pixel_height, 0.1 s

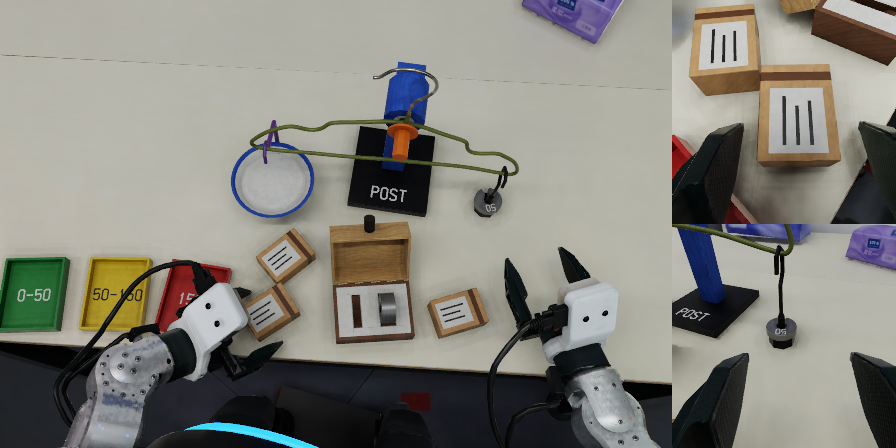R 224 643 197, -20 21 96, 98 1 21, 58. L -89 691 142, 67 61 42, 55 -2 -84, 67. Camera 712, 0 94 35, 100 0 0

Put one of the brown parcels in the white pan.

R537263069500500500501 L261318018501500501501
